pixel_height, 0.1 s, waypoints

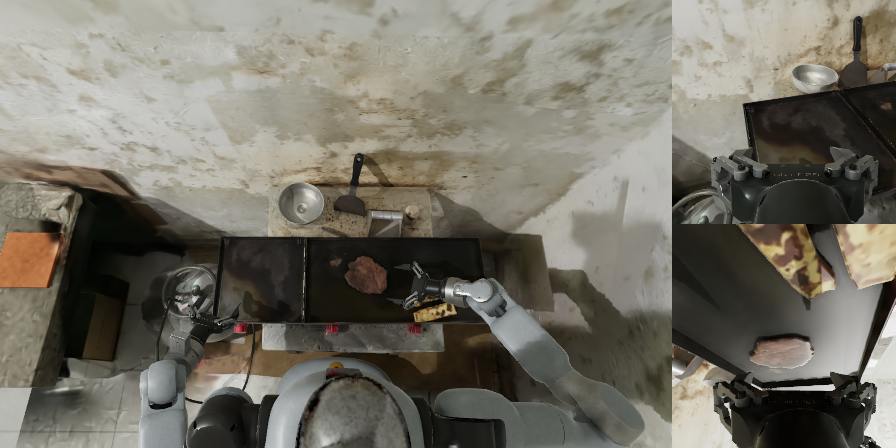R 192 1195 289, -79 57 25, -27 4 -96, 100. L -309 1146 228, 24 57 79, 96 -2 -27, 102. Camera 1326, 2 93 38, 100 -2 0

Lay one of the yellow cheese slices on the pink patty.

R397282129501495495496
